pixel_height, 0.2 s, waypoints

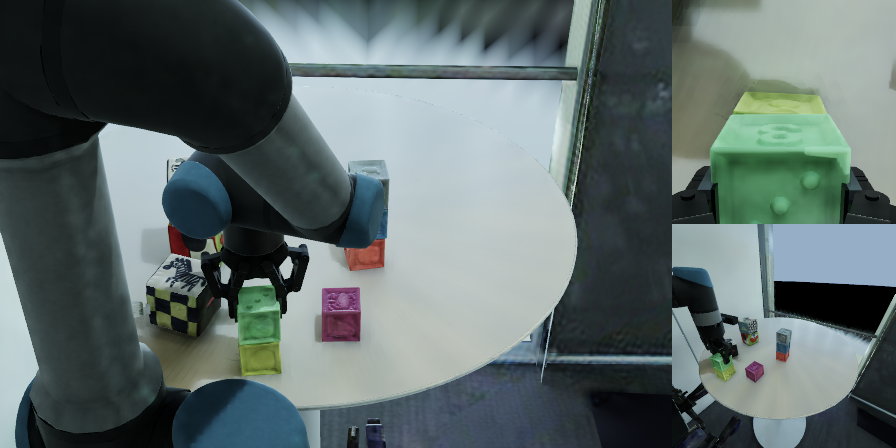R -102 778 933, 0 100 0, 99 1 14, 45. Camera 873, 0 57 82, 100 0 0

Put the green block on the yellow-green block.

R258307095500500500530
